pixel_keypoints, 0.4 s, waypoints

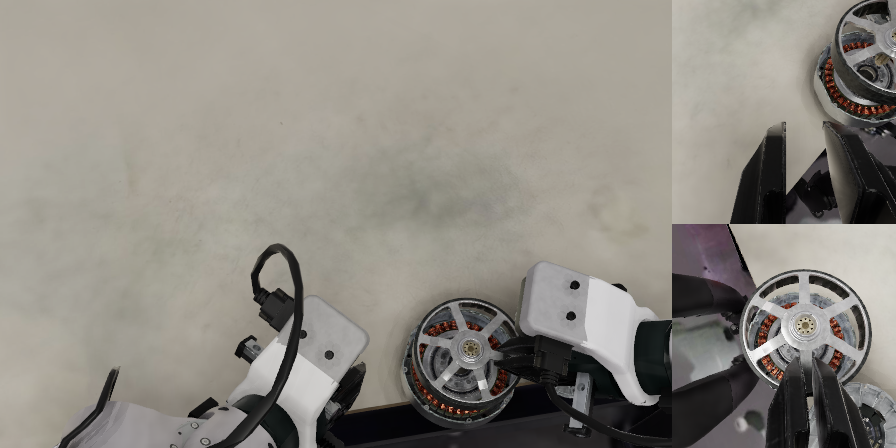R 131 100 629, -72 11 68, 25 -88 41, 7. L 5 102 618, 46 -26 85, 78 56 -26, 21. Camera 692, 0 -43 -90

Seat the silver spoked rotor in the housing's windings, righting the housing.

R824704513668724514672687510 L389827497510754495465695499
